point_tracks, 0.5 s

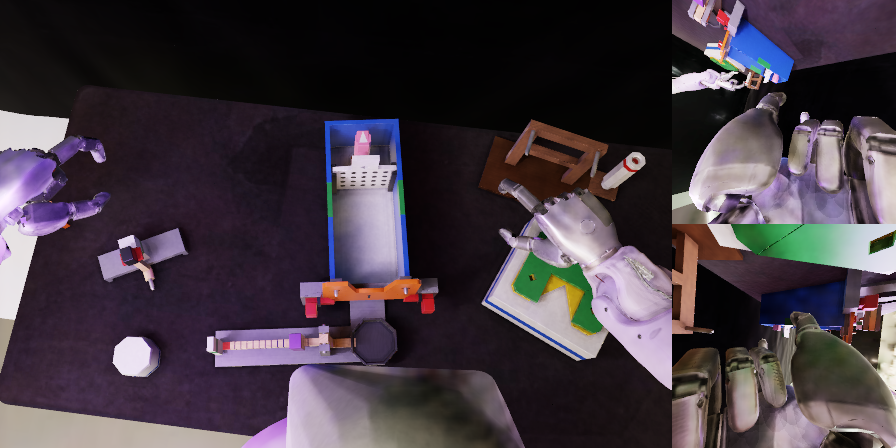R 274 -21 948, -49 -25 84, 8 94 33, 58, tips -62 -60 200, -59 -127 200, -28 -77 100, -9 -79 93, 10 -87 83. L -323 -62 812, 54 -5 84, -14 -99 3, 42, tips -53 71 198, -51 121 199, -23 75 103, -3 77 97, 16 85 87. Camera 1045, 0 -29 -96
0: (571.2, 230.4, 0.847)
1: (509.8, 186.8, 0.935)
2: (508.8, 233.6, 0.960)
3: (-0.062, -0.060, 0.200)
4: (-0.059, -0.127, 0.200)
5: (-0.028, -0.077, 0.100)
6: (-0.009, -0.079, 0.093)
7: (0.010, -0.087, 0.083)
10: (9.4, 176.7, 0.712)
11: (94.9, 155.5, 0.813)
12: (100.7, 200.6, 0.812)
13: (-0.053, 0.071, 0.198)
14: (-0.051, 0.121, 0.199)
15: (-0.023, 0.075, 0.103)
16: (-0.003, 0.077, 0.097)
17: (0.016, 0.085, 0.087)

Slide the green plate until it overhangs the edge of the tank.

0: (628.5, 286.7, 0.833)
1: (579.1, 221.3, 0.913)
2: (578.7, 262.9, 0.956)
10: (9.5, 176.9, 0.711)
11: (94.8, 154.7, 0.813)
12: (100.8, 201.7, 0.811)
13: (-0.052, 0.072, 0.198)
14: (-0.051, 0.120, 0.198)
